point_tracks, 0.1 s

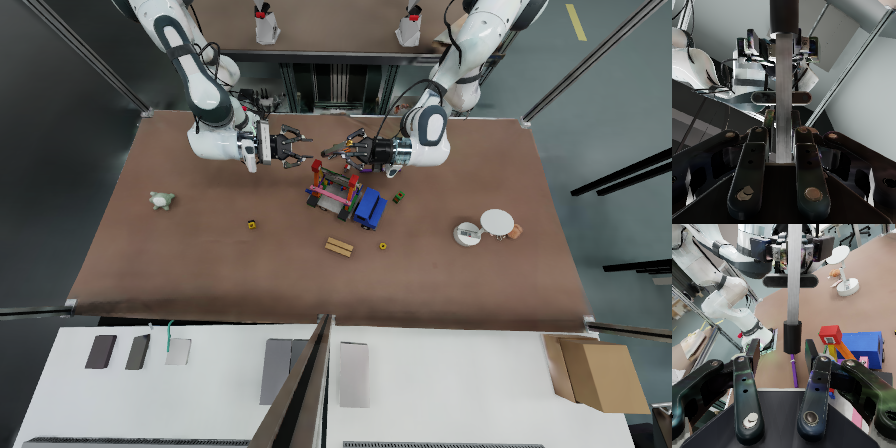R -91 -259 733, 95 -6 31, 0 98 20, 48. L 4 -235 673, -100 -1 -6, -3 98 19, 14. Camera 1053, 0 -31 -95
0: (273.6, 147.6, 0.696)
1: (309.4, 138.9, 0.727)
2: (309.9, 159.4, 0.740)
10: (374.5, 151.5, 0.680)
11: (337.1, 155.7, 0.676)
12: (337.4, 144.5, 0.670)

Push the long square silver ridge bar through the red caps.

0: (277.6, 150.7, 0.707)
1: (312.8, 142.9, 0.740)
2: (312.9, 162.9, 0.752)
10: (375.1, 151.0, 0.681)
11: (337.7, 153.0, 0.674)
12: (337.9, 146.3, 0.671)
